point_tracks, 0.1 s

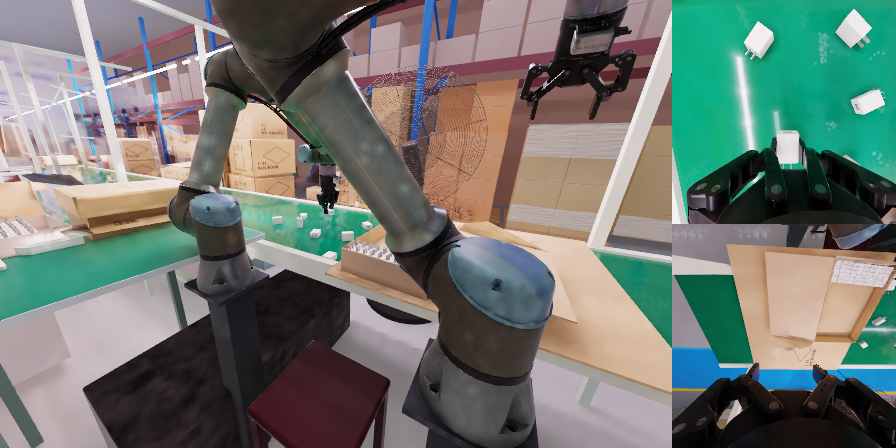R 460 -219 511, 27 71 65, -84 -16 52, 87. L -36 -64 1191, 0 95 32, -64 24 -73, 34. Camera 380, -1 -95 -32
0: (582.0, 48.8, 0.433)
1: (596.1, 115.5, 0.483)
2: (527.8, 118.7, 0.539)
10: (328.1, 185.6, 1.153)
11: (324.6, 211.8, 1.171)
12: (332.2, 209.5, 1.211)

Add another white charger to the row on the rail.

0: (582.0, 48.8, 0.433)
1: (596.3, 115.5, 0.483)
2: (527.6, 118.6, 0.539)
10: (328.1, 185.7, 1.151)
11: (327.1, 211.2, 1.181)
12: (329.9, 210.3, 1.196)
